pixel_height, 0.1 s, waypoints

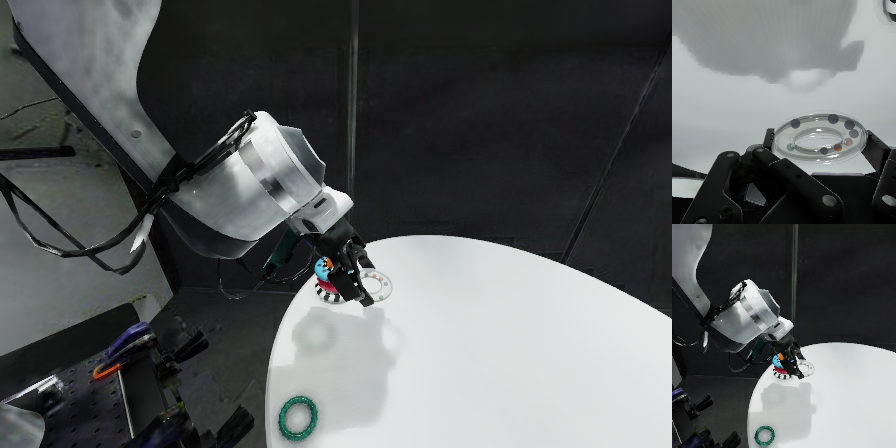R 62 330 360, 56 83 -6, 17 -4 99, 84. Camera 473, -1 48 88, 100 1 0

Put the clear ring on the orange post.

R353239223496489499487
